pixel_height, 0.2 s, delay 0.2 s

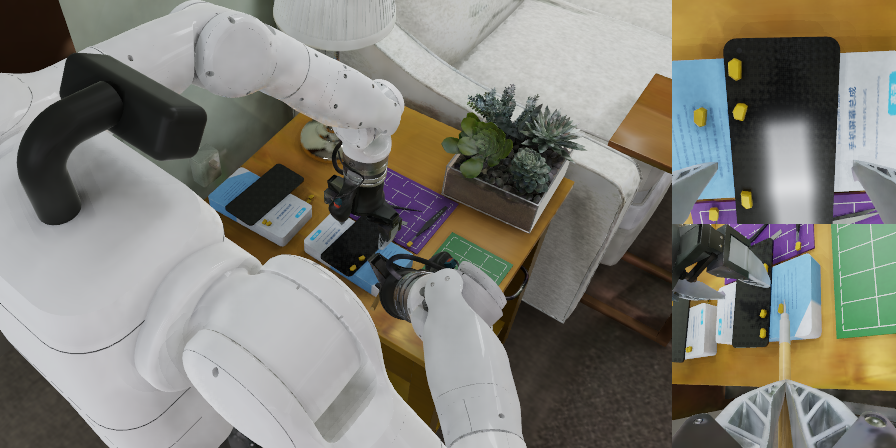R 81 956 654, -23 75 62, 64 59 -49, 7. L 52 1029 842, -1 100 0, -77 0 63, 88. Camera 1089, 0 77 64, 100 0 0

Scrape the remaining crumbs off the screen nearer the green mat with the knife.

R380286132500500500493 L363228059498500497460
